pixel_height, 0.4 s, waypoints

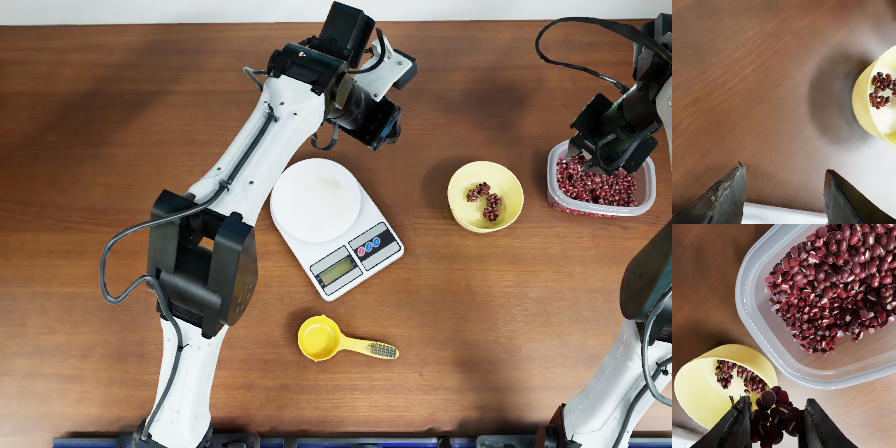R 344 770 382, -15 99 5, 72 15 -67, 20. L 63 769 435, 49 85 18, 70 -26 -66, 42. Camera 908, -1 94 34, 100 1 0

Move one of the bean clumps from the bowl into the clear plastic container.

R575183058497491501498 L384127139500500500501
